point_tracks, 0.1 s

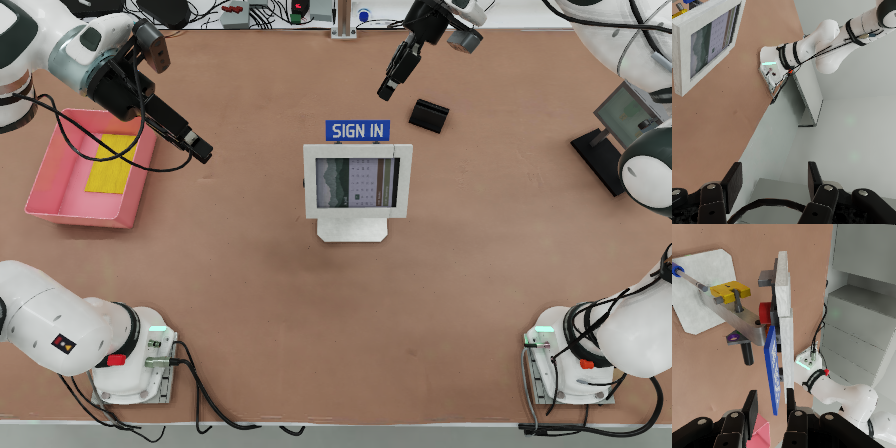R 96 -259 788, -49 77 40, -1 46 -89, 28. L -205 -110 626, 76 60 25, 31 1 -95, 59. Camera 1036, 0 -36 -93
0: (419.8, 33.0, 0.740)
1: (383.7, 90.1, 0.810)
2: (386.1, 94.2, 0.767)
10: (137.0, 101.4, 0.596)
11: (204.6, 149.6, 0.589)
12: (204.8, 157.5, 0.664)

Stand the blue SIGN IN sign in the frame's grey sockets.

done
